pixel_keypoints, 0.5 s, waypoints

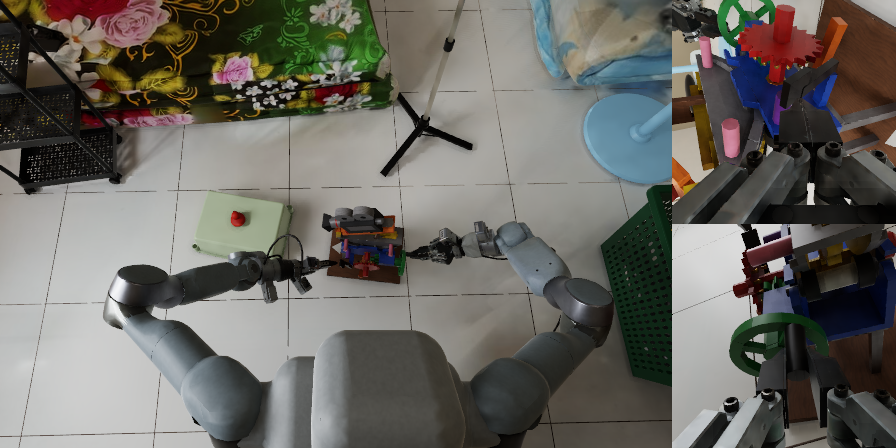R 240 96 1386, -88 19 44, 11 -82 56, 15. L -4 120 1375, 88 -6 47, -42 38 83, 0. Camera 1515, 0 -32 -95

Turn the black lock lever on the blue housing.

R615537500577550503577542497 L472567498506562497509559497
